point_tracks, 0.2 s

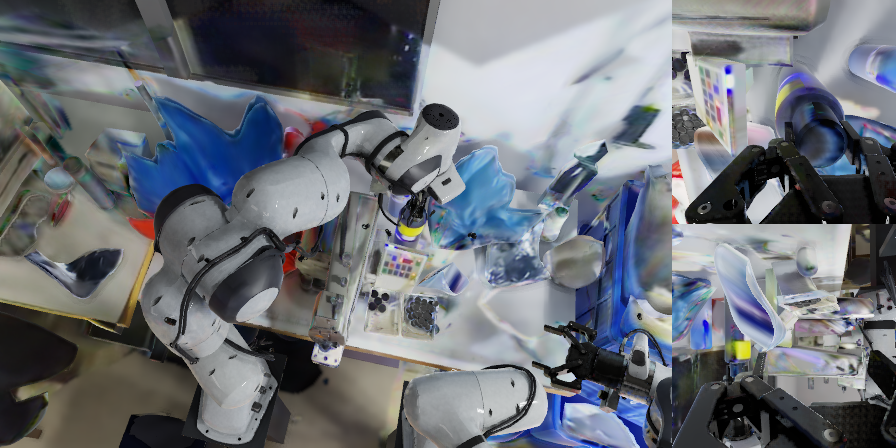R 449 269 1124, -84 -23 50, -45 80 -40, 86. L 188 -36 1202, 0 45 89, 21 -87 44, 44. Camera 1284, 0 -45 -89
0: (597.2, 364.9, 1.065)
1: (544.9, 324.4, 1.146)
2: (531.0, 366.9, 1.103)
10: (422.7, 182.5, 1.095)
11: (417.1, 197.6, 1.216)
12: (413.3, 220.6, 1.188)

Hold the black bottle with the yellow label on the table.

0: (597.3, 364.9, 1.065)
1: (544.9, 324.5, 1.145)
2: (531.1, 366.8, 1.103)
10: (426.0, 172.5, 1.063)
11: (418.7, 196.1, 1.176)
12: (417.2, 205.0, 1.165)
